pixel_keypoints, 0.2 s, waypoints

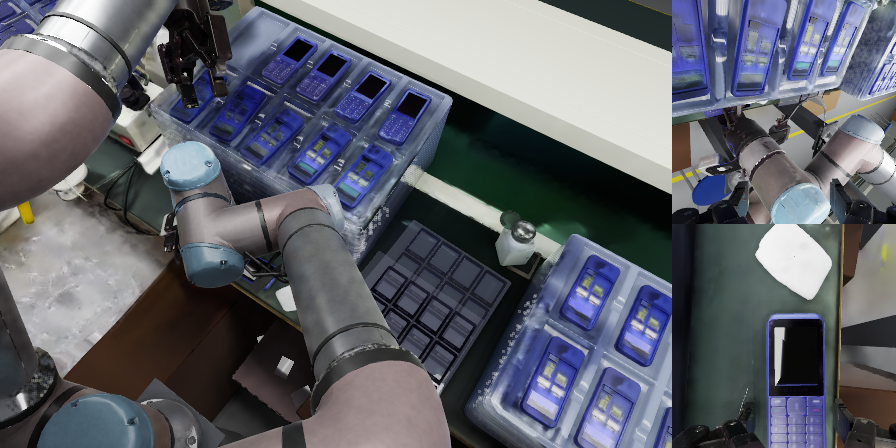R -197 65 893, 1 47 88, -51 76 -40, 70. L -194 -185 678, 21 97 16, 74 -5 -67, 72. Camera 834, 0 -47 -88

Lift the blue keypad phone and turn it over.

R386509502408536493392566511 L350190500387305503355325498
